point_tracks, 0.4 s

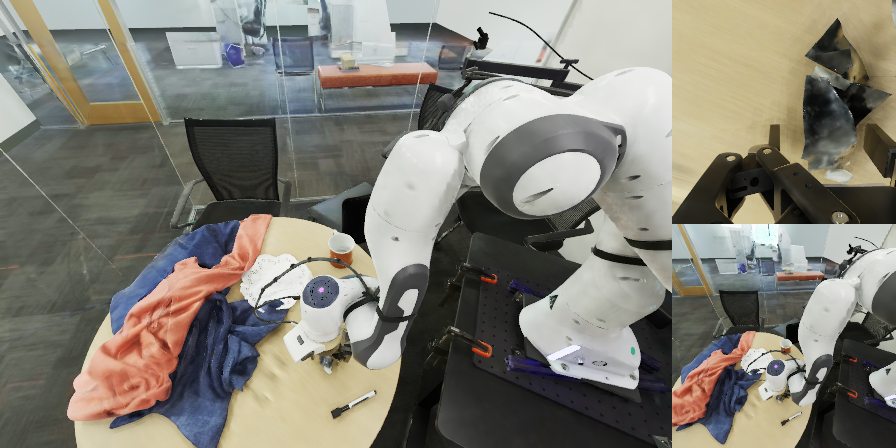R -29 369 745, -1 70 71, 98 15 -14, 64. Camera 805, 1 -71 -71
0: (324.6, 340.5, 0.660)
1: (310.8, 354.5, 0.751)
2: (340.7, 361.2, 0.739)

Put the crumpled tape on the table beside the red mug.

0: (325.0, 340.0, 0.658)
1: (311.1, 354.3, 0.749)
2: (341.0, 360.9, 0.737)
